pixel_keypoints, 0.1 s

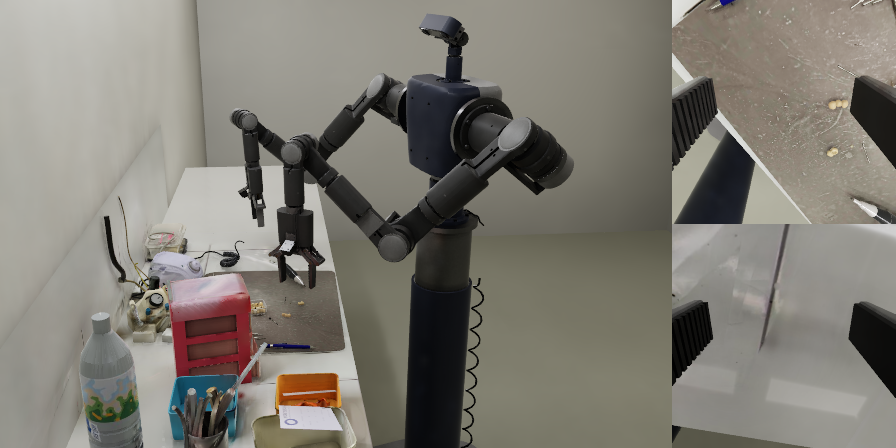R -253 -5 2283, 5 94 35, -31 -32 90, 74. L -95 149 1726, 1 94 35, -89 -15 43, 75. Camera 866, 0 -94 -34

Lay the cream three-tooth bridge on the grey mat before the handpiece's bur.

R420445500426504500420491500 L452518519438579518470590518
